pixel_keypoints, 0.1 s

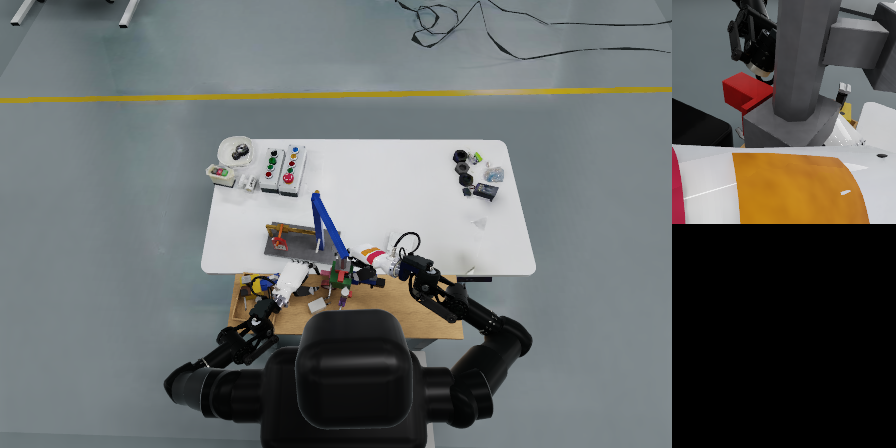R 18 138 1064, -85 50 17, -45 -85 28, 20, tips -70 114 181, -80 164 200, -69 120 144, -87 119 134, -108 124 126. L -61 188 1204, 80 25 54, 5 -93 36, 38, tips -1 137 172, 4 198 183, 17 144 132, 32 153 122, 53 161 116. Camera 1237, -1 -44 -90

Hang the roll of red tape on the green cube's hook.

R541540500508575502504564498i500500500 L451575502483575500482596504t500500500i500500500
